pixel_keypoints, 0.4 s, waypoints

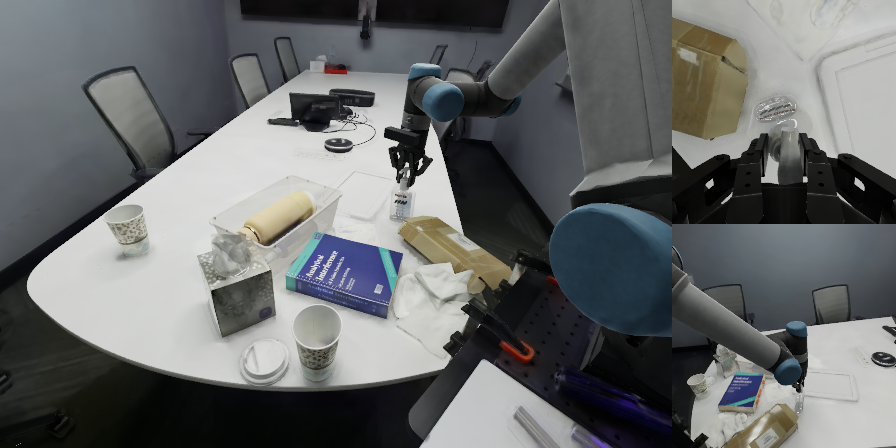R 205 -133 934, -4 82 56, -74 -40 54, 27. Camera 548, 4 -83 -56

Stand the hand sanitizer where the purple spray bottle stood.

R576374500579438495560428505
